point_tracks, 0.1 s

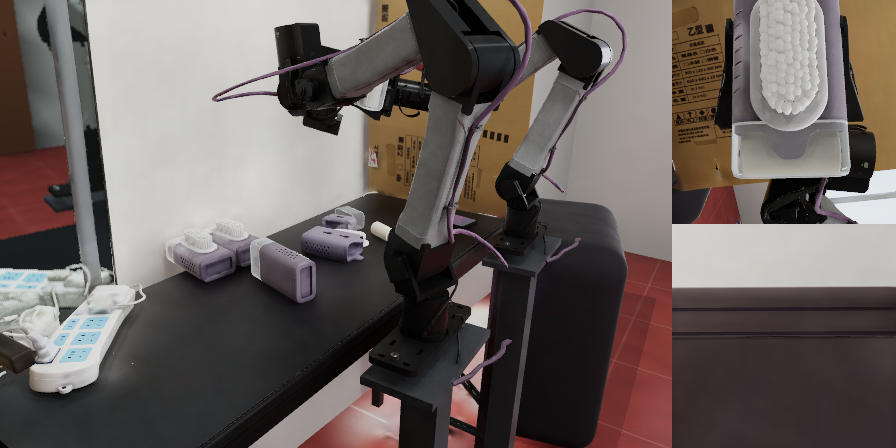R 34 -292 1147, -98 -16 -14, -19 92 35, 72. L 11 -246 1019, 40 -24 88, 21 -91 -35, 90. Camera 447, 0 -94 -34
0: (408.2, 93.8, 1.164)
1: (357.0, 60.2, 1.132)
2: (347.9, 104.9, 1.163)
10: (313.5, 91.7, 0.913)
11: (348.8, 59.5, 1.000)
12: (335.8, 119.1, 1.038)

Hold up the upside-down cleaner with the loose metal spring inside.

0: (409.3, 92.6, 1.159)
1: (358.0, 62.4, 1.127)
2: (349.7, 96.8, 1.152)
10: (313.5, 89.9, 0.913)
11: (349.2, 57.4, 0.999)
12: (335.6, 116.9, 1.038)
